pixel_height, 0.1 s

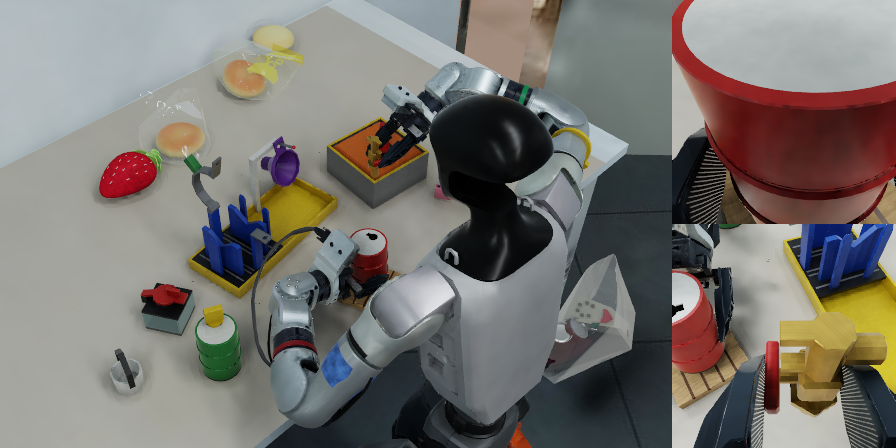R 68 910 1041, -72 52 -47, -55 0 84, 30. L 55 1027 906, 75 27 60, 62 2 -78, 65. Camera 1089, 0 72 70, 100 0 0

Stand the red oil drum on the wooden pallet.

R379157175500500497488 L370270051499500499487
